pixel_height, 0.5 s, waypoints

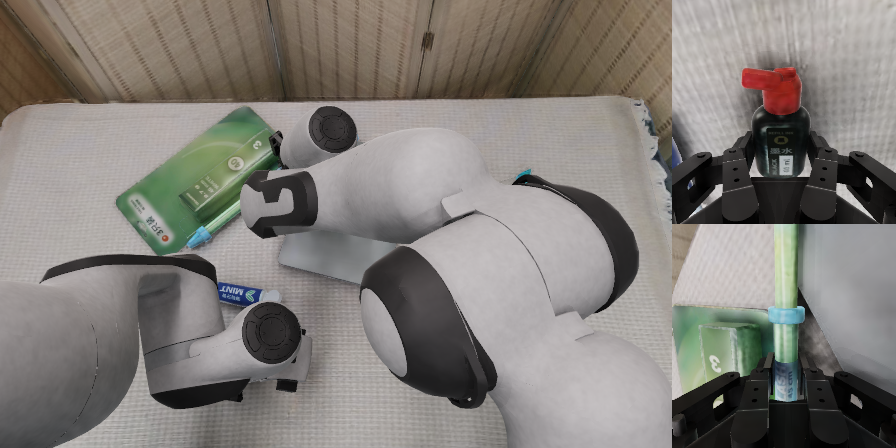R -125 834 501, -32 88 35, 60 47 -65, 19. L -199 839 118, -34 94 4, -13 -1 -99, 45. Camera 863, -3 91 41, 100 3 0

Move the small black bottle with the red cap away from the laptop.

R290151116500500500481 L234354112501500501460
